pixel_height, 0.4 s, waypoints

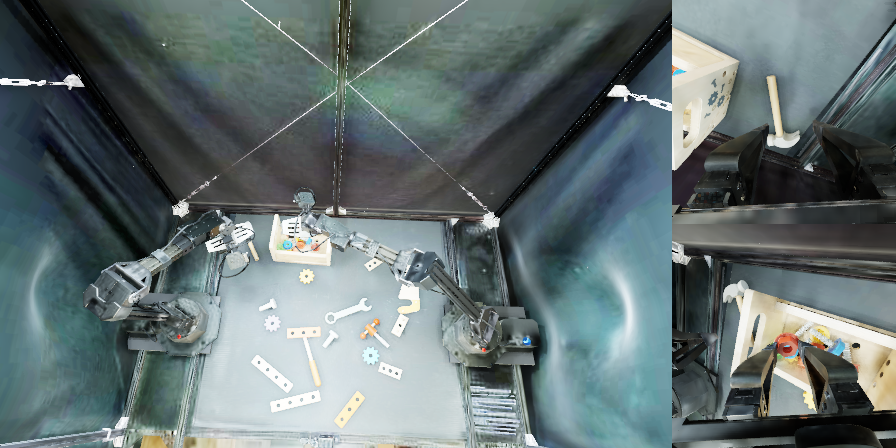R -132 1136 522, -49 82 29, 87 44 23, 24. L -311 1147 477, 5 100 8, -91 8 -41, 52. Camera 1246, 1 90 44, 100 -2 0

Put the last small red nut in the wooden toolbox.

R292232102501500500476 L239245099500500500499
